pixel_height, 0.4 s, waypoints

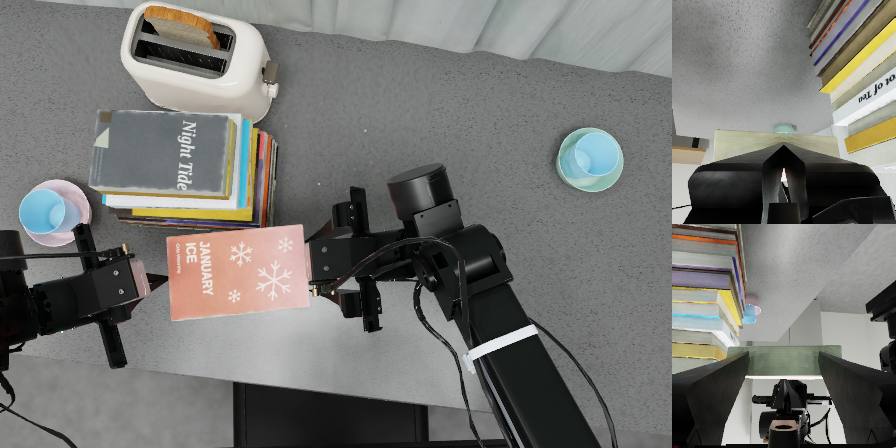R -12 685 17, -77 63 -9, 10 -2 -100, 60. L -209 678 -3, 70 67 22, -30 0 95, 0. Camera 961, 2 99 10, 100 -2 0

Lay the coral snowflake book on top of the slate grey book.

R248215354494501527499 L116212361504489477500
